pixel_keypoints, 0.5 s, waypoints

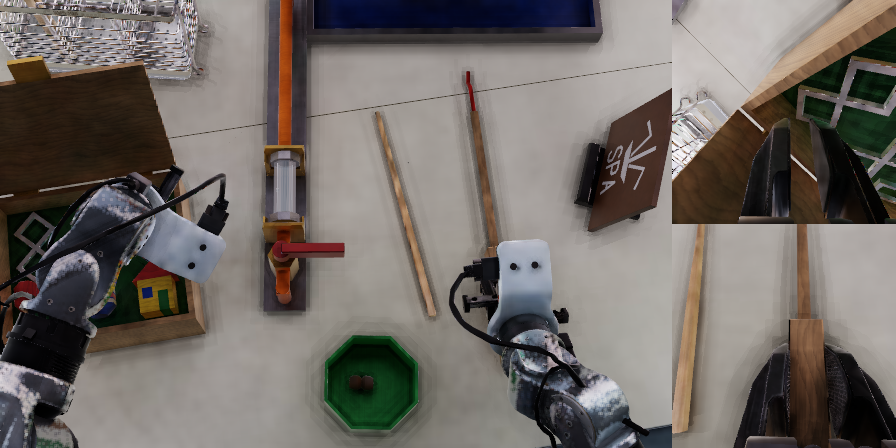R 170 47 953, -7 -55 83, 100 -9 3, 20. L -185 -19 908, -1 -13 99, -53 84 10, 13. Camera 930, 0 -32 -95

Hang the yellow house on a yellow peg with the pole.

R689679499651568499670566499 L292491525310489522324453522
